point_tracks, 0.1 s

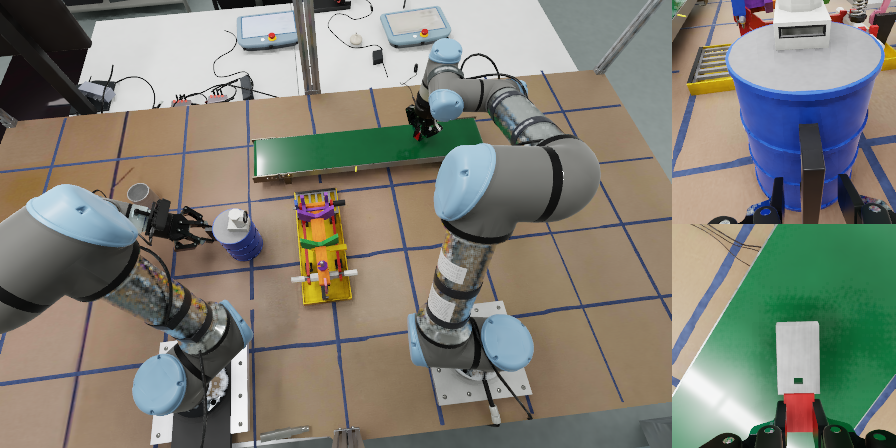R 274 -293 1118, 2 43 90, 66 68 -33, 19. L -377 31 1020, 86 22 47, -1 91 -41, 39. Camera 1019, -2 -42 -91
0: (426.9, 108.8, 1.010)
1: (414.5, 131.9, 1.125)
2: (423.3, 138.9, 1.112)
10: (167.4, 225.7, 0.964)
11: (209.1, 243.6, 1.008)
12: (212.4, 225.4, 1.032)

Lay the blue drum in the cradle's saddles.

0: (427.0, 108.7, 1.009)
1: (416.6, 133.6, 1.121)
2: (421.2, 137.2, 1.115)
10: (169.5, 226.1, 0.968)
11: (210.9, 244.0, 1.011)
12: (214.2, 225.7, 1.036)
